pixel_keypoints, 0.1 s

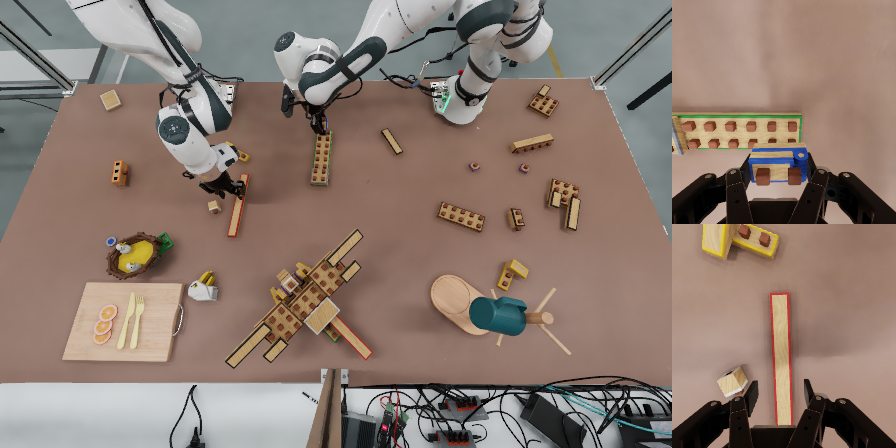R -364 -97 956, 2 34 94, 100 6 -4, 60. L -49 -377 1052, 26 32 91, 5 -95 32, 64. Camera 939, -2 -34 -94

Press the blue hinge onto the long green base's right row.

R382433500387458500407460500 L475321504486348497486362508
